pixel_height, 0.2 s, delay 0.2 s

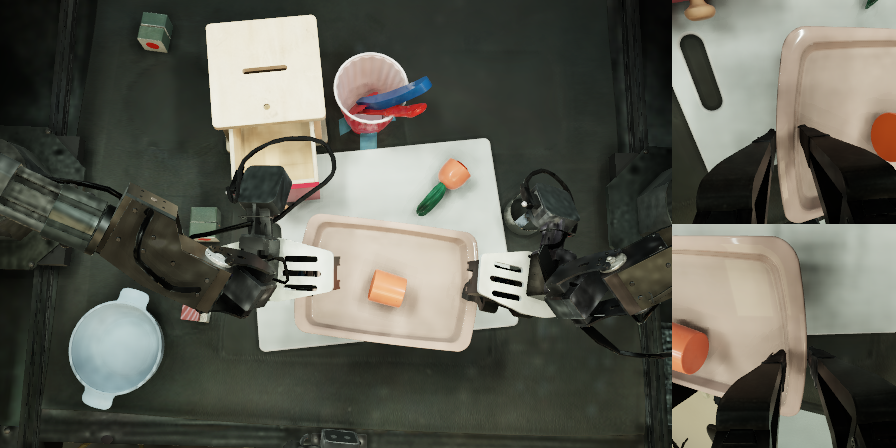R 172 750 67, -41 91 5, 90 41 -12, 15. L -39 747 96, 34 92 18, 94 -34 -8, 15. Camera 864, 0 98 20, 100 0 0

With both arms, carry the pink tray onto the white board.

R453288057502500502485 L301270059501501499485
